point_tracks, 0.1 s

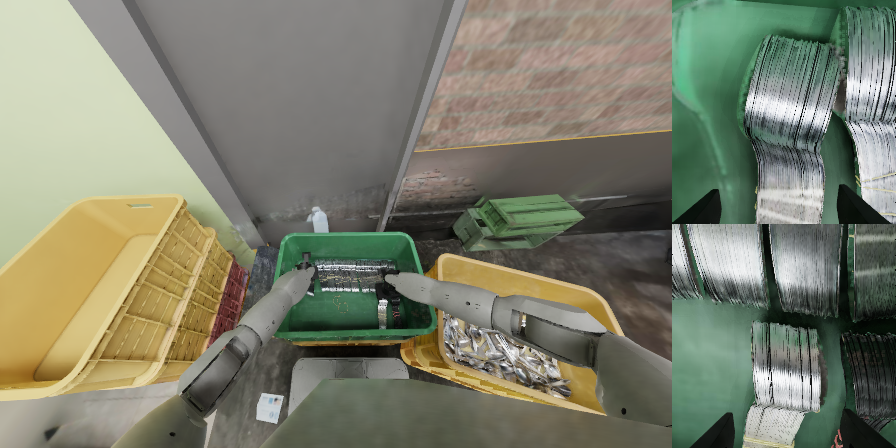R 234 348 921, 0 59 81, 99 -9 7, 51. L -145 267 1005, -4 30 95, 99 -8 7, 56. Base. Camera 1285, 0 -60 -80
0: (389.4, 287.3, 0.824)
1: (376.7, 295.9, 0.918)
2: (390.9, 294.3, 0.923)
10: (306.5, 272.6, 0.891)
11: (316.1, 273.2, 1.008)
12: (301.8, 274.6, 1.003)
base: (0.000, 0.000, 0.000)

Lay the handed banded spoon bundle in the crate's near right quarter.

0: (389.5, 287.3, 0.824)
1: (376.6, 295.9, 0.918)
2: (391.0, 294.3, 0.923)
10: (306.8, 272.8, 0.907)
11: (316.2, 273.3, 1.024)
12: (302.0, 274.7, 1.019)
